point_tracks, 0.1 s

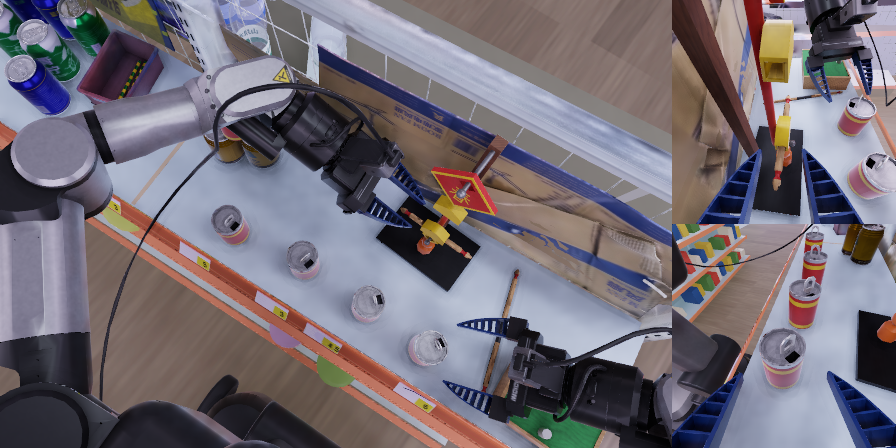R 191 203 749, -82 -11 56, 31 -91 27, 85. L 111 -20 735, 76 58 29, -52 82 -25, 39. Camera 843, 0 -29 -96
0: (542.1, 378.0, 0.682)
1: (451.5, 389.7, 0.735)
2: (467.7, 322.7, 0.763)
10: (349.7, 162.0, 0.700)
11: (400.1, 226.5, 0.728)
12: (418.7, 195.1, 0.743)

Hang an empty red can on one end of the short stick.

0: (530.7, 375.6, 0.691)
1: (441.8, 387.7, 0.743)
2: (458.1, 321.2, 0.772)
10: (349.6, 162.0, 0.700)
11: (399.9, 226.8, 0.728)
12: (418.9, 194.8, 0.743)
